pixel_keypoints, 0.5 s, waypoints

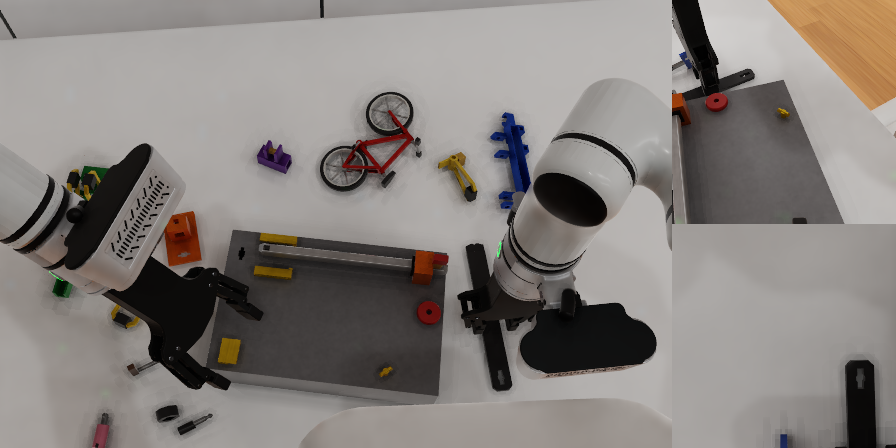R 162 98 757, 0 43 90, -99 9 -4, 28. L -95 107 666, 59 54 60, -38 84 -38, 62. Camera 753, 0 -43 -91

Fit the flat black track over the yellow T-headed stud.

R681591519674649516636655516 L295578500374743499415615501
